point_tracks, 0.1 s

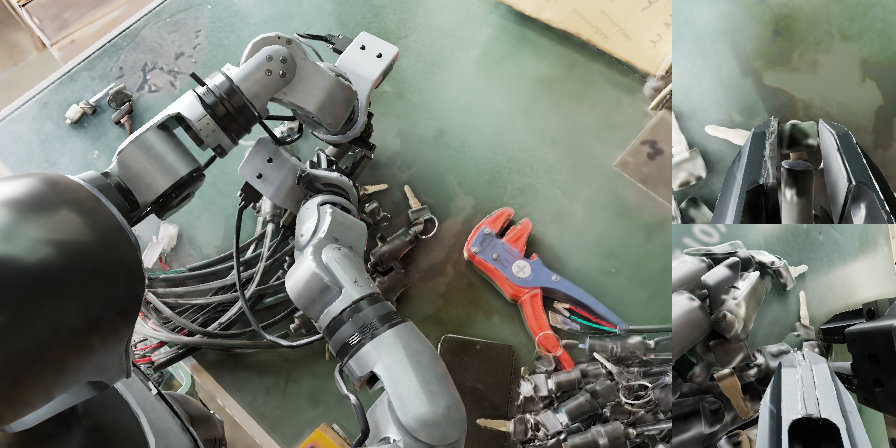R -14 -70 836, -5 -51 86, 54 -74 -40, 0. L 22 -108 879, 21 6 98, 85 48 -22, 21. Camera 758, 0 -45 -90
0: (327.5, 213.8, 0.732)
1: (318.2, 166.9, 0.840)
2: (327.8, 152.7, 0.832)
10: (332.3, 108.7, 0.762)
11: (370.2, 138.9, 0.875)
12: (339.6, 122.6, 0.884)

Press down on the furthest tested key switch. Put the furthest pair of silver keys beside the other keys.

0: (326.0, 218.2, 0.736)
1: (316.0, 174.1, 0.845)
2: (325.6, 159.9, 0.837)
10: (332.2, 109.5, 0.765)
11: (366.5, 126.6, 0.878)
12: (351.6, 119.0, 0.883)
